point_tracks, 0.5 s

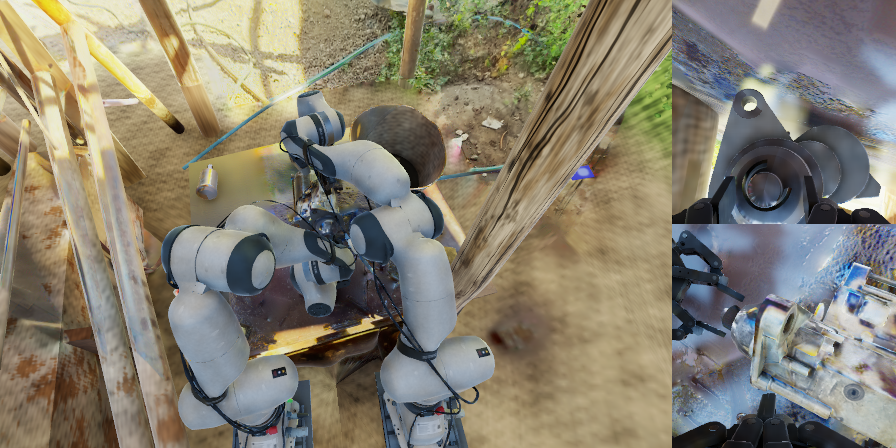R -28 -114 1258, 14 75 65, -45 -53 72, 0. L -30 60 1294, 5 -51 86, -93 29 22, 52. Camera 1209, -3 -56 -83
0: (322.5, 162.4, 1.181)
1: (329.4, 193.0, 1.251)
2: (326.9, 190.4, 1.266)
10: (325.3, 260.6, 1.191)
11: (318.5, 243.4, 1.302)
12: (337.0, 237.9, 1.286)

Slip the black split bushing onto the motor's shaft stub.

0: (322.5, 162.4, 1.181)
1: (329.4, 193.1, 1.251)
2: (326.9, 190.4, 1.266)
10: (323.1, 272.9, 1.147)
11: (316.3, 253.8, 1.257)
12: (335.4, 248.4, 1.241)
